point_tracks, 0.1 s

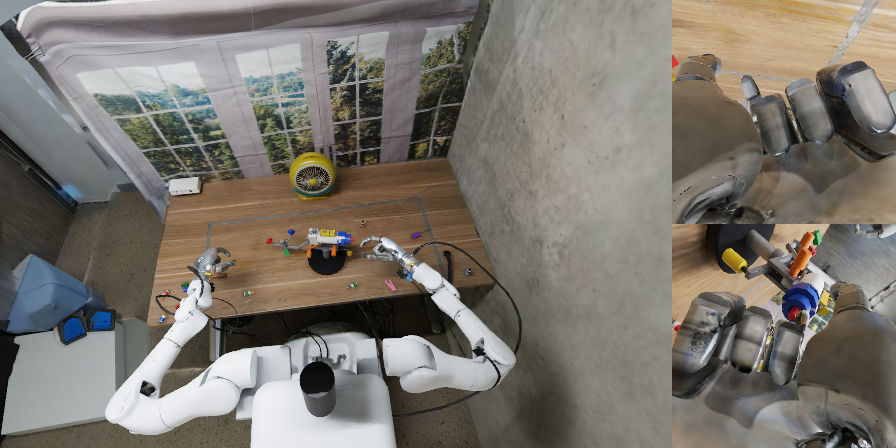R 104 104 1363, -95 22 21, 1 72 -69, 33, tips -38 -144 238, -37 -188 239, -11 -149 138, 8 -150 135, 27 -154 126. L -423 139 1415, 42 15 90, -70 -57 42, 25, tips -53 150 232, -51 182 232, -27 152 133, -6 155 129, 17 164 122. Camera 1406, -1 -55 -84
0: (393.3, 244.3, 1.338)
1: (362.3, 245.4, 1.381)
2: (363.2, 256.0, 1.345)
3: (-0.038, -0.144, 0.238)
4: (-0.037, -0.188, 0.239)
5: (-0.011, -0.149, 0.138)
6: (0.008, -0.150, 0.135)
7: (0.027, -0.154, 0.126)
10: (209.1, 256.5, 1.307)
11: (228.1, 255.0, 1.424)
12: (234.5, 261.8, 1.405)
13: (-0.053, 0.150, 0.232)
14: (-0.051, 0.182, 0.232)
15: (-0.027, 0.152, 0.133)
16: (-0.006, 0.155, 0.129)
17: (0.017, 0.164, 0.122)

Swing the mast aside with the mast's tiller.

0: (392.6, 244.4, 1.355)
1: (362.9, 245.5, 1.407)
2: (363.2, 256.0, 1.373)
10: (199.6, 260.3, 1.294)
11: (218.4, 258.8, 1.413)
12: (225.4, 266.0, 1.393)
13: (-0.052, 0.150, 0.232)
